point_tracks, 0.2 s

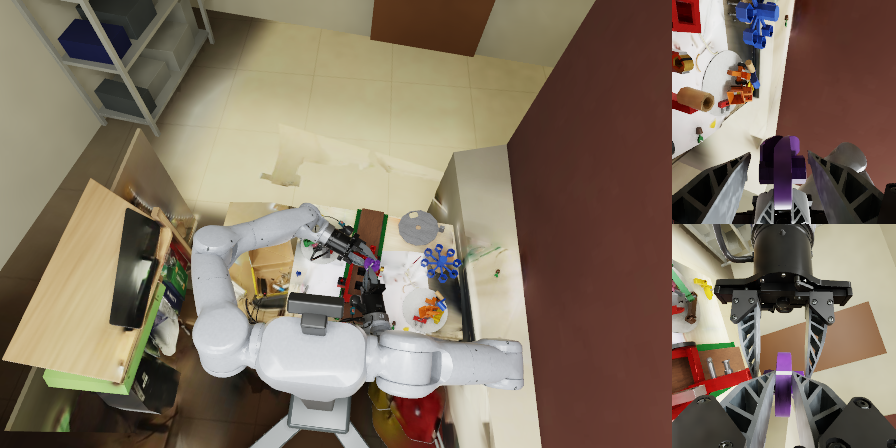R 102 145 1222, -6 -84 54, 36 -52 -77, 11. L 109 125 1241, 84 54 3, 36 -52 -77, 45. Camera 1355, 2 -48 -88
0: (373.0, 306.7, 1.157)
1: (366.6, 272.2, 1.234)
2: (370.8, 268.0, 1.210)
10: (338.5, 242.9, 1.237)
11: (374.7, 258.5, 1.216)
12: (365.9, 267.6, 1.266)

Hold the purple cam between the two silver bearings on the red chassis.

0: (372.9, 306.7, 1.157)
1: (367.3, 271.5, 1.229)
2: (370.0, 268.8, 1.214)
10: (337.6, 242.1, 1.236)
11: (373.9, 257.6, 1.215)
12: (365.1, 266.8, 1.265)
